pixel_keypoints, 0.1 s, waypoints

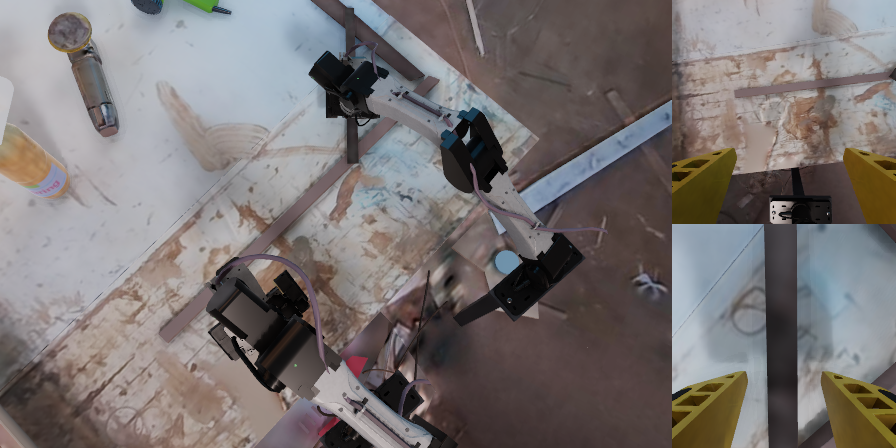R 36 -267 1365, 0 -9 100, 100 -1 0, 61. L -132 131 958, -31 -14 94, 77 -61 17, 91. Camera 1276, 0 -26 -97

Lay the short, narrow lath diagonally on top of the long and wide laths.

R519304474496316476536314477 L433657500446589500389658500
